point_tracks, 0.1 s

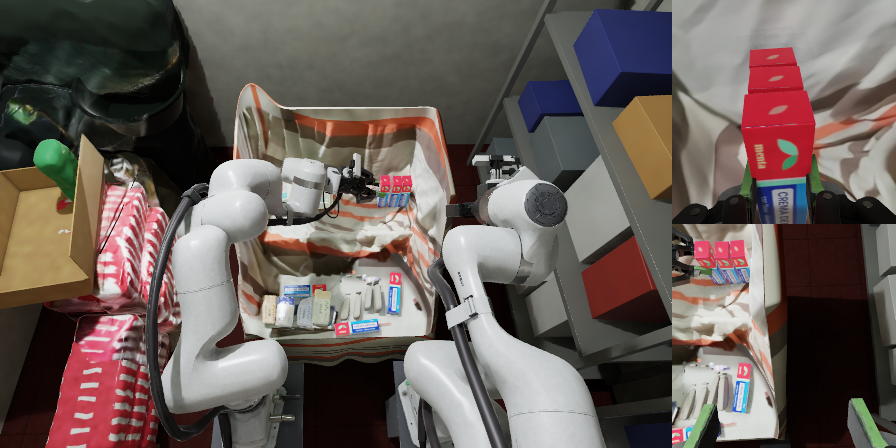R 326 -32 972, 0 -1 100, 100 -2 0, 91. L 155 -117 1379, 95 16 27, -1 87 -49, 36. Camera 1240, 1 -48 -88
0: (491.7, 209.3, 0.852)
1: (449.2, 211.3, 0.972)
2: (495.3, 210.2, 0.972)
10: (348.4, 182.9, 1.346)
11: (382.1, 196.6, 1.365)
12: (381.3, 182.8, 1.392)

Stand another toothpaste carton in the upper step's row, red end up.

0: (491.7, 209.3, 0.852)
1: (449.2, 211.3, 0.972)
2: (495.4, 210.2, 0.972)
10: (348.9, 184.1, 1.352)
11: (382.2, 193.2, 1.379)
12: (381.9, 188.2, 1.389)
